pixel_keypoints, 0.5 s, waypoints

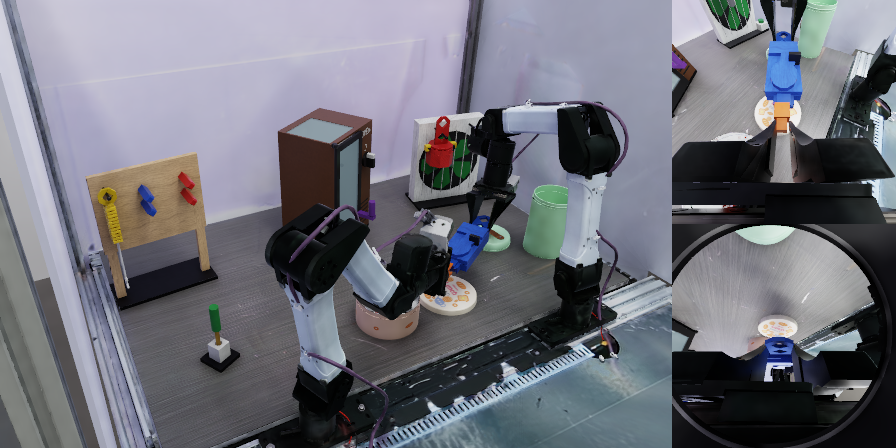R 343 -2 1394, -13 94 32, 84 27 -46, 38. L 218 101 1233, 53 -26 80, 84 26 -47, 16. Camera 853, 0 -85 -52

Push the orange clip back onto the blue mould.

R654425500640496494648500507 L581603498610574501601569495
